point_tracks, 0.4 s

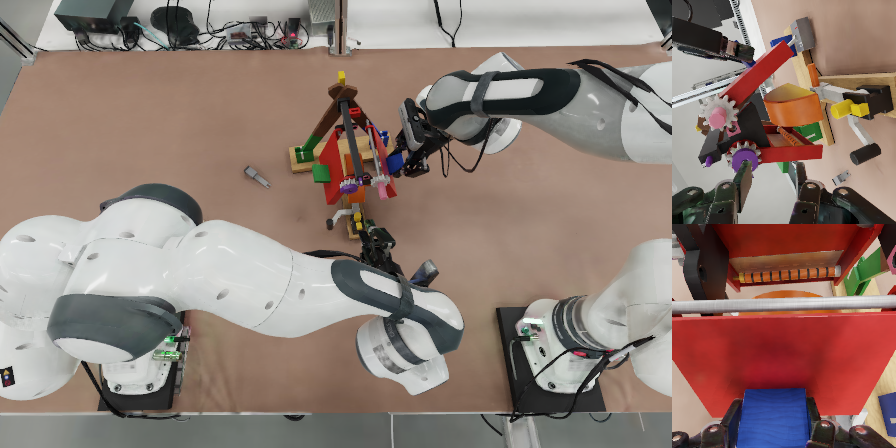R 156 -156 878, -49 38 79, -16 -92 35, 51. L 70 14 779, -27 -78 57, -22 62 75, 37. Camera 934, -1 -35 -94
0: (427.1, 138.7, 0.783)
1: (398.0, 176.8, 0.865)
2: (392.2, 153.8, 0.890)
10: (383.8, 274.2, 0.711)
11: (362.6, 237.3, 0.800)
12: (369.7, 222.3, 0.757)

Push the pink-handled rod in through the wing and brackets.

0: (425.0, 138.4, 0.787)
1: (394.4, 169.6, 0.876)
2: (391.7, 159.5, 0.886)
10: (395.1, 271.7, 0.719)
11: (377.4, 228.4, 0.795)
12: (384.9, 216.8, 0.745)
